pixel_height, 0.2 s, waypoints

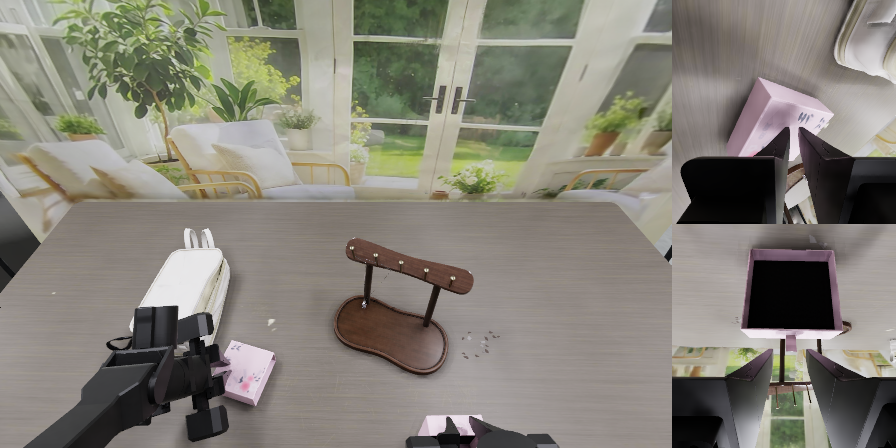R 180 570 185, 0 58 81, -100 1 -1, 30. L -201 632 298, 28 82 50, -26 -44 86, 8. Camera 681, 0 68 73, 100 0 0

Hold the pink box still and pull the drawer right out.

R465423129494511513499 L226369047499500501501
